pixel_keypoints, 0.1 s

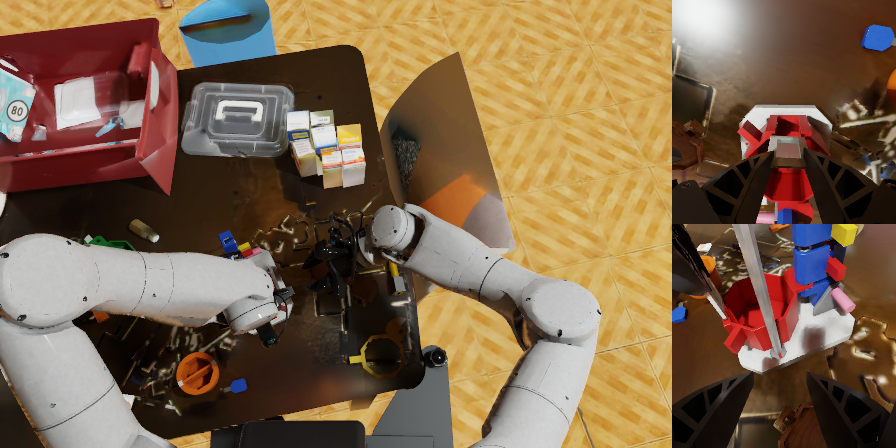R -52 111 1141, -70 37 61, -6 -88 47, 43. L -152 179 1087, -3 26 97, -89 43 -15, 33. Camera 1194, -1 -38 -92

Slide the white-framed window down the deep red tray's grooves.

R516550500476597501475560499 L418623503415640503436624502
